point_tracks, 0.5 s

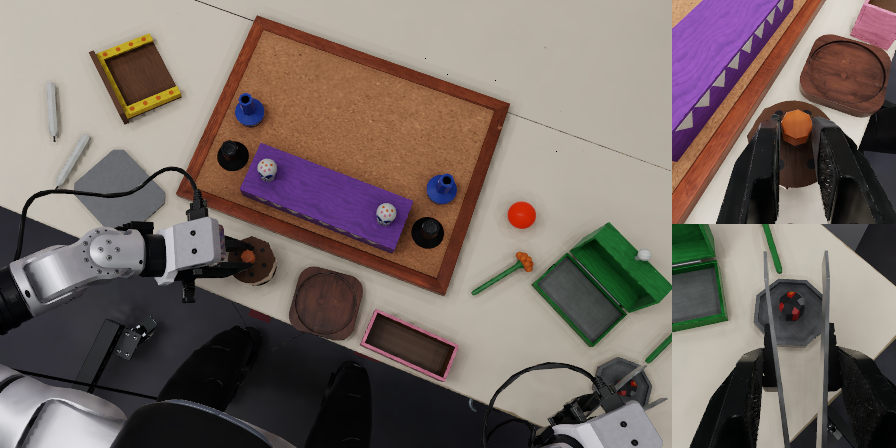R 321 230 740, 67 -18 72, 47 85 -22, 39. L -114 41 773, 81 4 58, 12 96 -24, 17. Camera 849, 0 -22 -97
0: (562.7, 461.2, 0.654)
1: (589.7, 392.8, 0.747)
2: (617.6, 438.4, 0.734)
10: (150.6, 255.7, 0.703)
11: (246.2, 271.4, 0.769)
12: (243.7, 242.7, 0.778)

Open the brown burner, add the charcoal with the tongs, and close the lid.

0: (545.5, 453.4, 0.683)
1: (578.9, 392.4, 0.772)
2: (602.1, 433.5, 0.760)
10: (150.7, 255.6, 0.703)
11: (245.6, 264.8, 0.771)
12: (244.3, 249.2, 0.776)
